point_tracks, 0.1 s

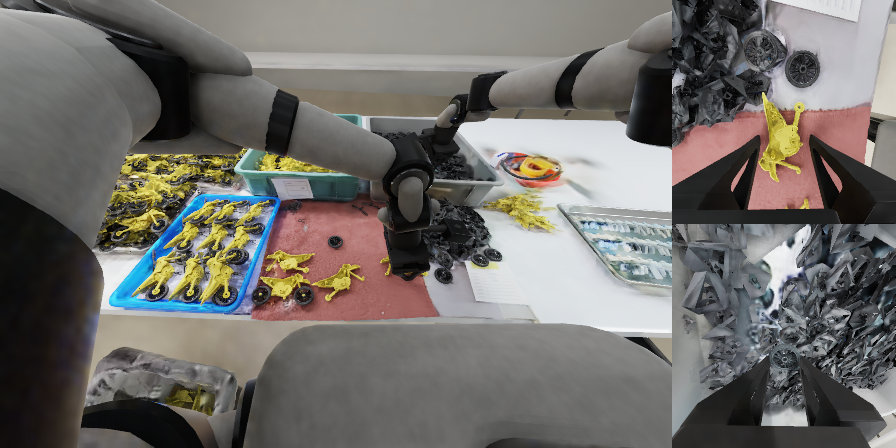R 287 -186 632, 1 53 85, -18 -84 52, 36. L 151 89 444, 25 68 69, 0 71 -70, 59. Base. Camera 394, 1 -70 -72
0: (445.7, 128.6, 0.530)
1: (432.0, 170.6, 0.617)
2: (424.5, 158.2, 0.646)
10: (404.1, 227.7, 0.362)
11: (409.7, 281.0, 0.416)
12: (401.1, 250.0, 0.472)
base: (0.000, 0.000, 0.000)

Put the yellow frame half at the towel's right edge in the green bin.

0: (444.7, 130.0, 0.533)
1: (430.3, 170.1, 0.624)
2: (424.5, 160.4, 0.646)
10: (404.1, 227.8, 0.362)
11: (409.5, 280.6, 0.417)
12: (401.2, 250.3, 0.471)
